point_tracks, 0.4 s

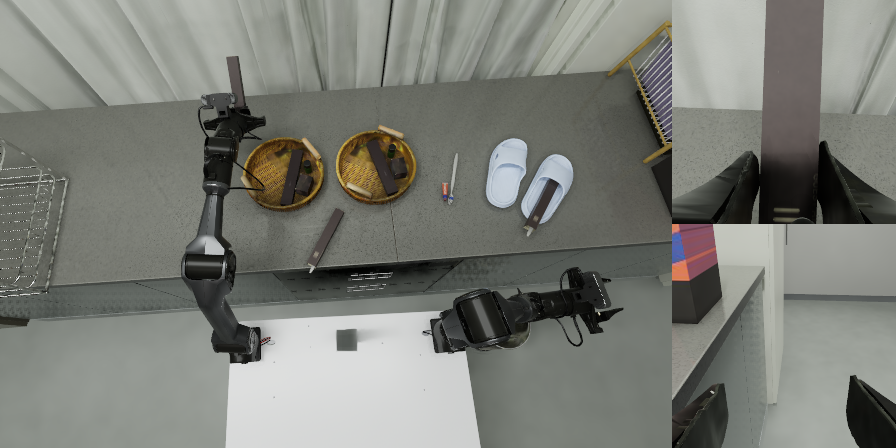R 657 171 866, 99 -12 11, 15 93 -34, 60. L -257 -304 972, -1 -66 75, 100 -6 -3, 27. Camera 1017, -3 -33 -94
0: (565.4, 302.7, 0.852)
1: (604.6, 279.0, 0.880)
2: (618.3, 312.4, 0.853)
10: (231.0, 131.4, 0.882)
11: (248.8, 109.9, 0.971)
12: (231.4, 111.1, 0.973)

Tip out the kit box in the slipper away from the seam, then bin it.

0: (565.4, 302.7, 0.852)
1: (604.6, 279.0, 0.880)
2: (618.3, 312.5, 0.852)
10: (271.8, 163.4, 0.828)
11: (300.0, 133.6, 0.894)
12: (282.9, 129.5, 0.901)
